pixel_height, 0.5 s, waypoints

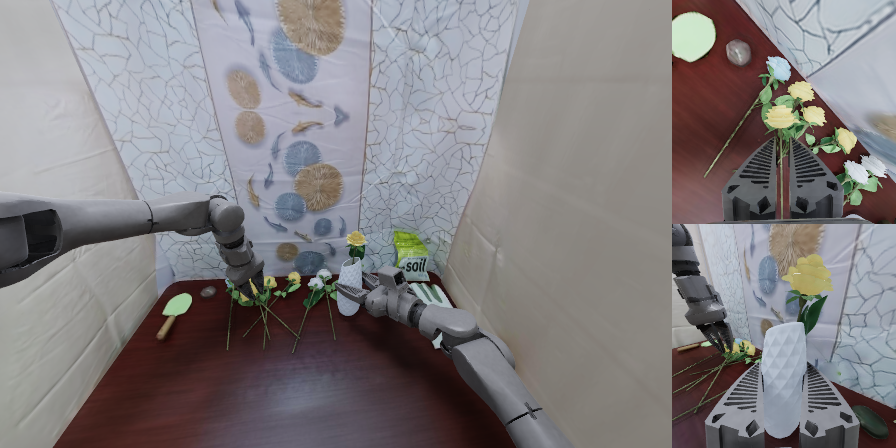R 35 528 569, -63 25 74, 76 0 65, 74. L -261 591 575, 3 98 19, 64 -16 75, 21. Base. Camera 647, 0 50 87, 100 1 0

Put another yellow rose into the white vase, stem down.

R348280119500500500495 L257297038500500500501 B500500500
